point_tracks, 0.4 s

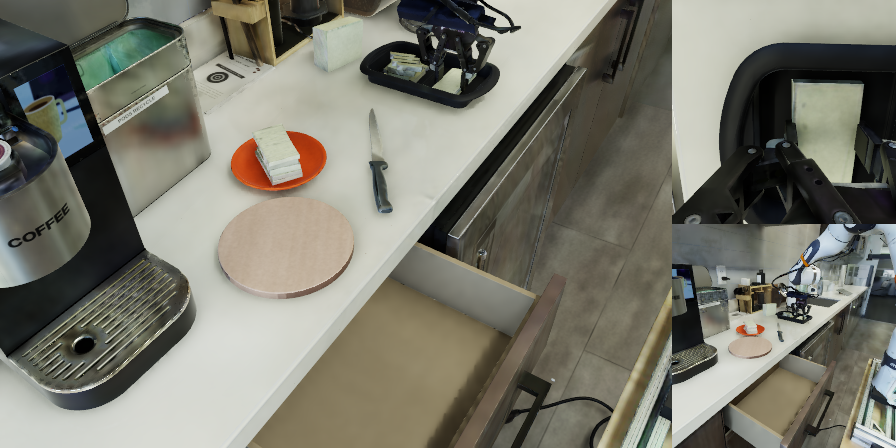R 211 -260 1096, 6 75 66, -82 -34 46, 46. Camera 790, -5 -73 -68
0: (456.3, 16.7, 1.016)
1: (468.5, 85.1, 1.081)
2: (435.3, 76.8, 1.111)

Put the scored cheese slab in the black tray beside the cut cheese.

0: (455.8, 17.9, 1.021)
1: (456.9, 82.9, 1.097)
2: (443.6, 79.2, 1.109)
